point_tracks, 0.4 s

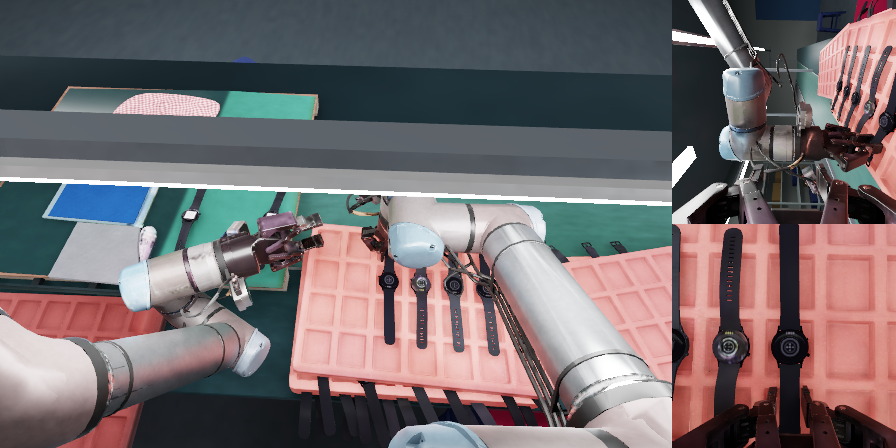R 119 68 879, 0 55 84, -100 -7 5, 28. L -32 12 695, 93 -30 19, 0 55 84, 60. Camera 899, 0 -54 -84
0: (397.0, 225.1, 0.779)
1: (401.1, 255.6, 0.878)
2: (379.1, 254.0, 0.880)
10: (250.4, 252.5, 0.672)
11: (318.5, 242.5, 0.729)
12: (316.5, 218.0, 0.662)

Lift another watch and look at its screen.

0: (401.7, 218.9, 0.760)
1: (405.3, 250.7, 0.859)
2: (382.8, 249.0, 0.862)
10: (250.5, 252.6, 0.672)
11: (318.6, 242.5, 0.729)
12: (316.6, 218.0, 0.662)
